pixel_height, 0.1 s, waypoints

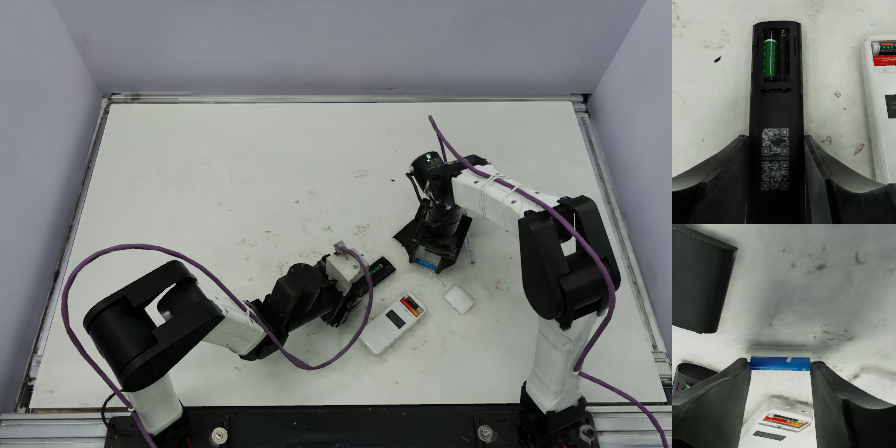R 175 924 473, 1 100 7, 91 2 -41, 43. L 24 928 409, 69 45 57, 64 0 -77, 40. Camera 947, 0 86 51, 100 0 0

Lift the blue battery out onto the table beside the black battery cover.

R427262018498500499490 L342302000493500509480
